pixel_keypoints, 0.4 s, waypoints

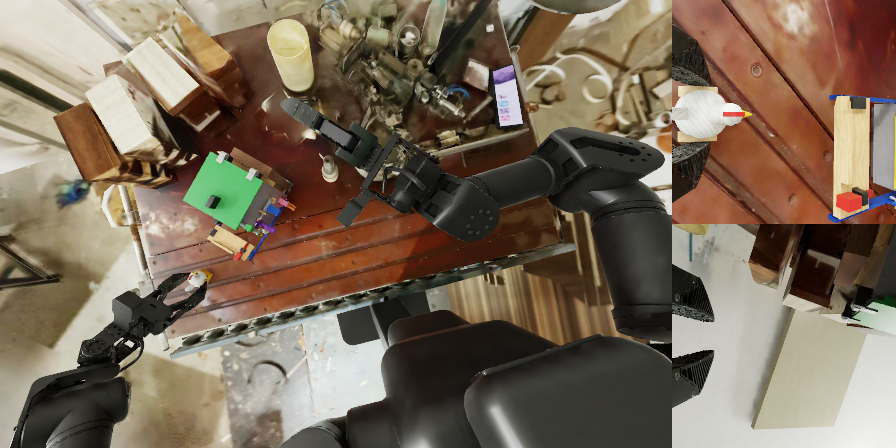R -80 -205 381, -84 -54 5, -20 22 -95, 28. L -417 167 665, 27 -43 86, 87 49 -2, 48. Camera 700, -1 0 -100

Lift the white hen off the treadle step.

R512378500460331506447317493 L326626503366583504360578501
